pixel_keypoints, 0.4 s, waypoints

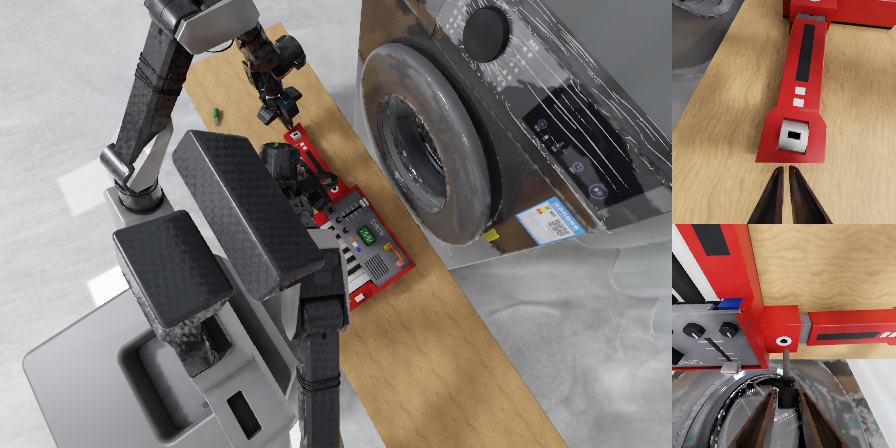R -8 -105 759, 62 -29 73, -56 -81 17, 15. L -128 -266 878, 19 40 90, -72 68 -15, 0. Camera 1167, 0 -23 -97

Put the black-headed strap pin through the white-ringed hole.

R461450506500440507496429504 L440308500452362500457355500
